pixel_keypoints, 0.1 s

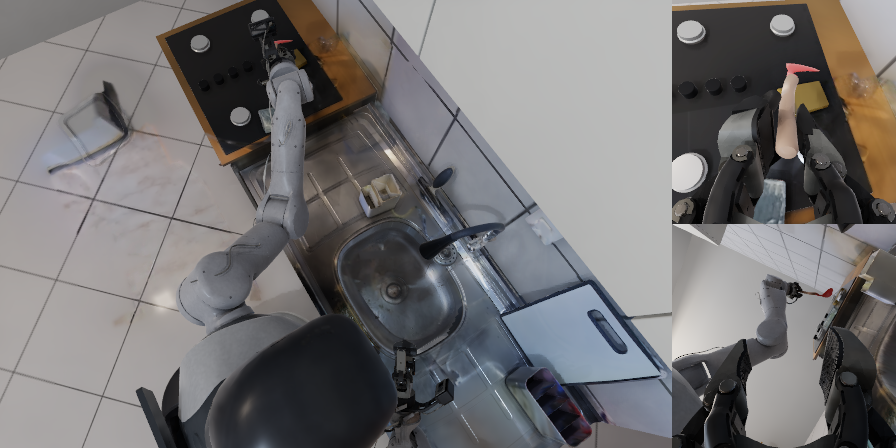R 168 308 954, -2 -100 -5, 32 -5 95, 58. L -172 -499 1099, -25 -71 66, 94 -33 1, 10. Camera 1203, 0 -31 -95

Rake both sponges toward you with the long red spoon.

R567754500564694496569675504 L434266504437236504430238504
